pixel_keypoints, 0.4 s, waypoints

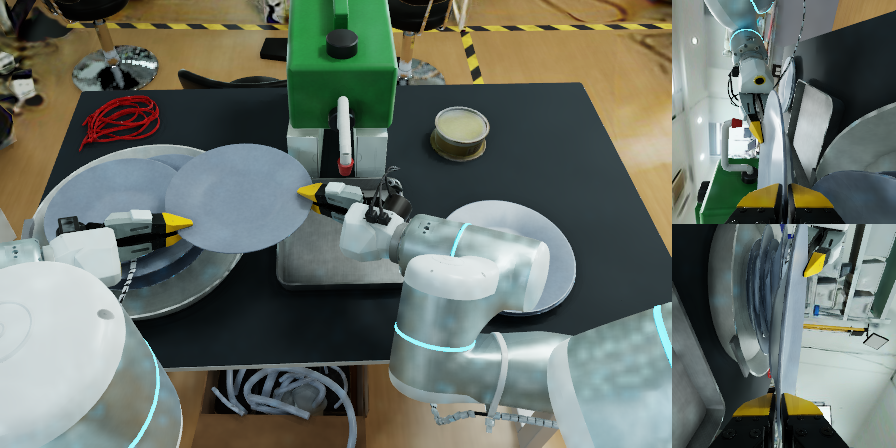R -53 -50 953, -87 -23 45, -21 -64 -74, 3. L -241 4 904, 88 -17 45, -19 74 65, 4. Camera 845, 1 -63 -78

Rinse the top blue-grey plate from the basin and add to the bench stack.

R550482503487465500484455504 L290530497368515495369502498
